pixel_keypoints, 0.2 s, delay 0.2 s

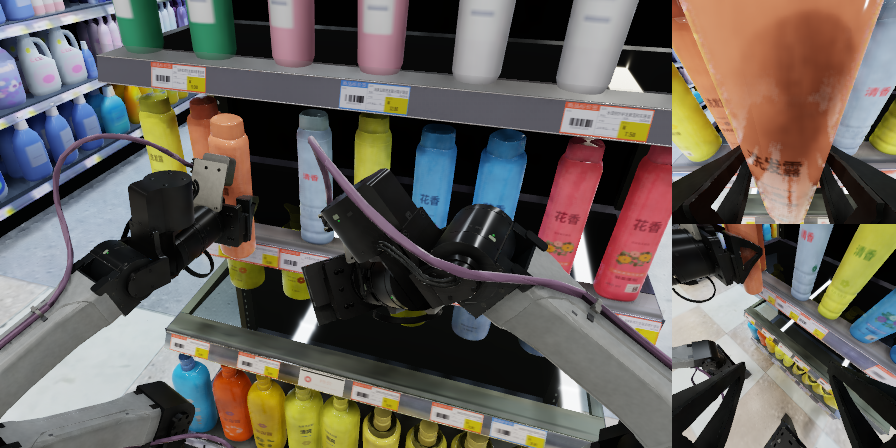R 16 67 605, -30 10 95, 91 -27 32, 84. L -162 -40 771, 30 -42 86, 95 19 -24, 58. Camera 765, 0 -84 -55

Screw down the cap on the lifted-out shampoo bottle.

R550580500473599499550559501 L378486550426443546406437534
